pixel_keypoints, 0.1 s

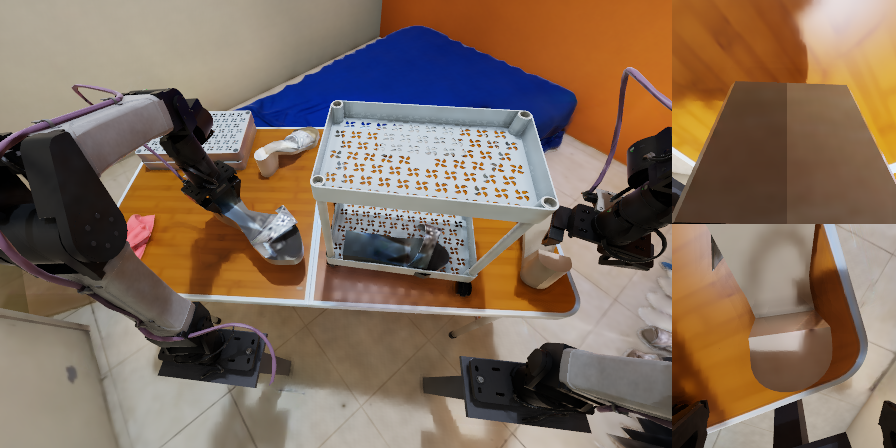R 453 48 506, 12 46 88, 88 36 -31, 89. L -250 -41 622, 19 59 78, 61 -70 38, 44. Camera 620, -5 -50 -86

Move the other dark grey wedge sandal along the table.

R790493501703521502773556499 L356419477394469474388480498
